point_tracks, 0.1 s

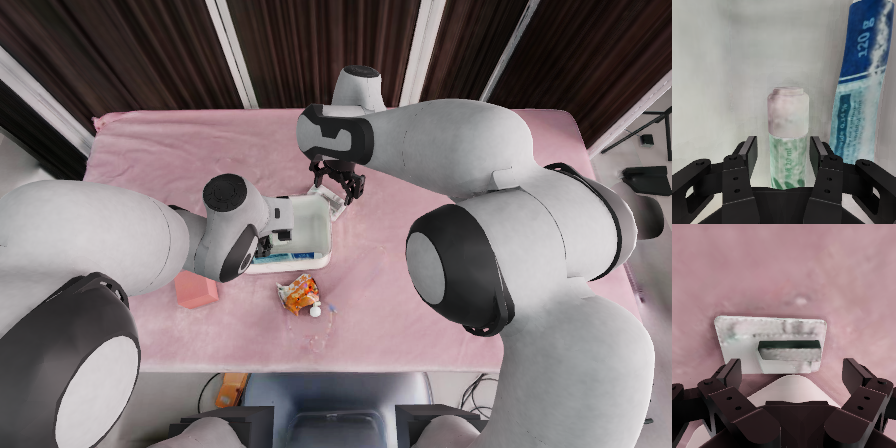R -9 -78 915, -17 63 76, 81 53 -26, 85. L -171 28 886, 2 24 97, 8 97 -24, 45. Camera 862, -3 -39 -92
0: (341.2, 157.0, 0.824)
1: (316.3, 183.1, 0.928)
2: (349.4, 203.8, 0.902)
10: (255.7, 223.7, 0.769)
11: (267.4, 248.3, 0.878)
12: (266.6, 222.6, 0.894)

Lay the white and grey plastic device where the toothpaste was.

0: (338.6, 163.6, 0.843)
1: (314.4, 188.3, 0.947)
2: (346.8, 208.9, 0.921)
10: (249.1, 214.7, 0.717)
11: (262.4, 242.3, 0.825)
12: (261.7, 215.2, 0.841)
